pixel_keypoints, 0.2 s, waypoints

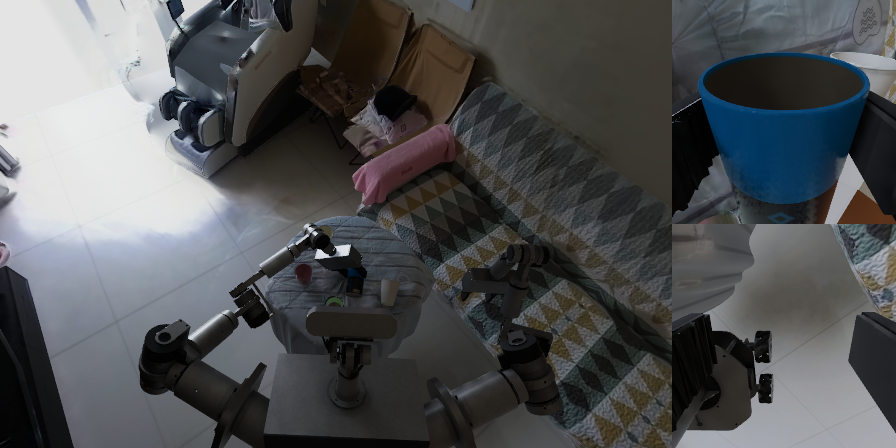R 467 242 1245, -3 55 83, 100 5 1, 72. L 73 185 1386, 52 55 65, 82 -14 -55, 62. Camera 1333, 2 -56 -83

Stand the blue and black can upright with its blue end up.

R652585500626607500652609500 L496555501524577488512572497
